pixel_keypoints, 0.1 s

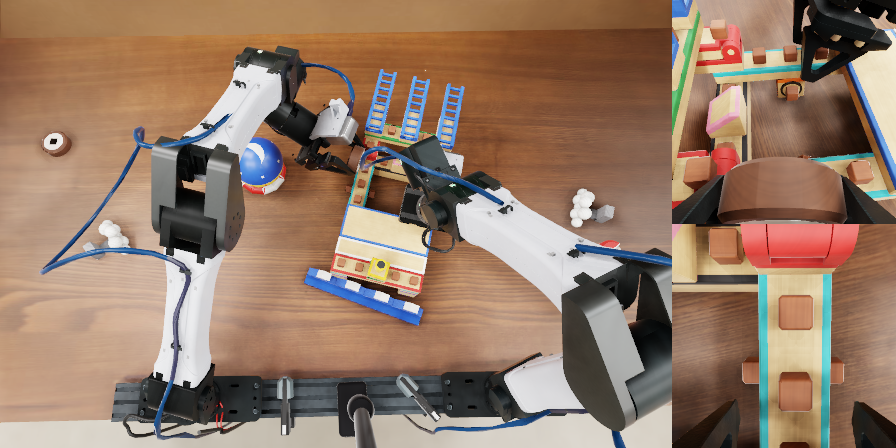R 167 -27 776, 7 -2 100, 97 22 -7, 56. L 31 -116 753, 80 45 40, -35 89 -29, 51. Camera 780, 0 -30 -95

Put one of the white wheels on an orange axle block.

R600477500580476498599481502 L462350500514414508520393492
